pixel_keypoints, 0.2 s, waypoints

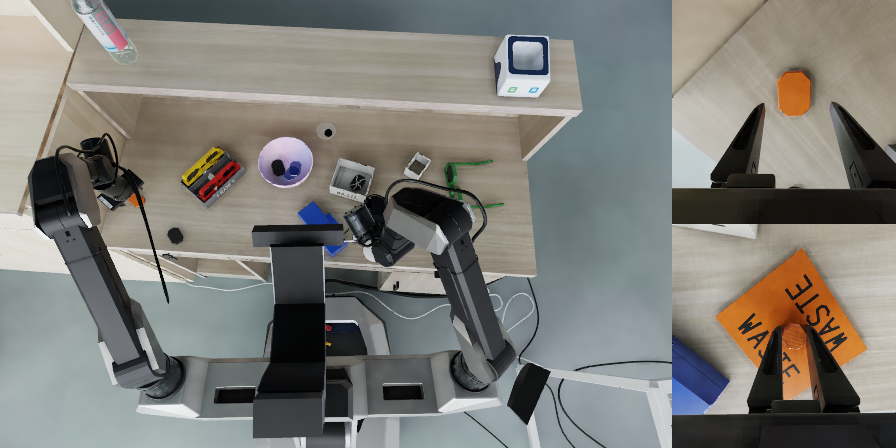R 101 15 1017, 8 -22 97, 99 14 -5, 18. L -564 -79 1032, -19 12 98, 66 -72 21, 55. Camera 1002, -1 -30 -95

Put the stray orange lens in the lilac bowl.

R538526500533508500541509500 L279444502308442503285475501
